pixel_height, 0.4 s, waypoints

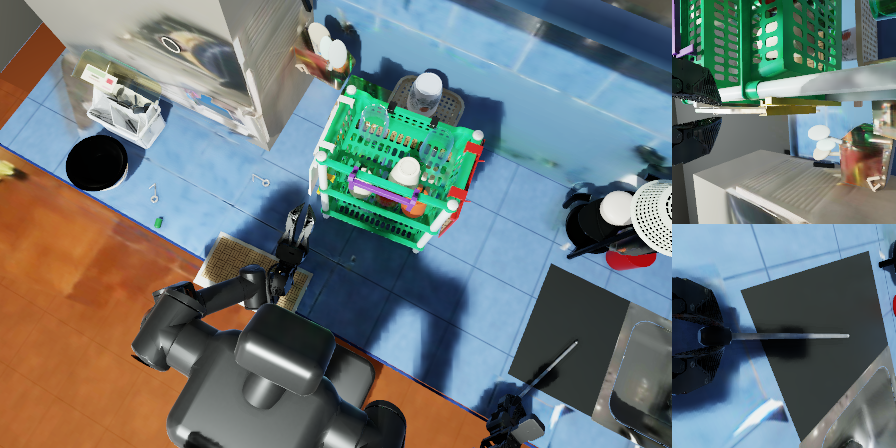R 529 1402 -151, 54 73 43, 62 1 -78, 20. L -83 1175 376, 30 -57 77, -93 0 37, 14. Camera 1435, 0 96 27, 100 0 0

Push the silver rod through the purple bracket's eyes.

R523404077500500498480 L306208259500500500501
